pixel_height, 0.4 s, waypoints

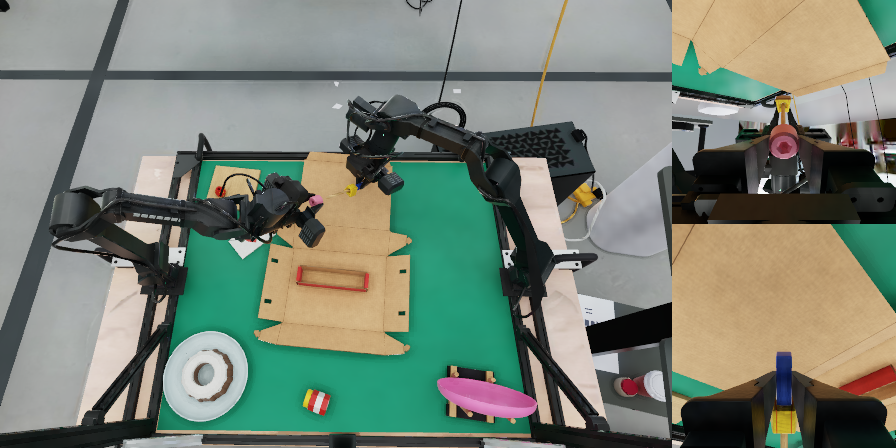R 59 899 511, -32 91 -27, 63 -1 -78, 11. L -55 823 420, 68 50 55, -63 0 78, 28. Camera 1012, -1 91 40, 100 1 0

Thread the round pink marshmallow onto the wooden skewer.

R361184113500500500489 L317201185500500500494
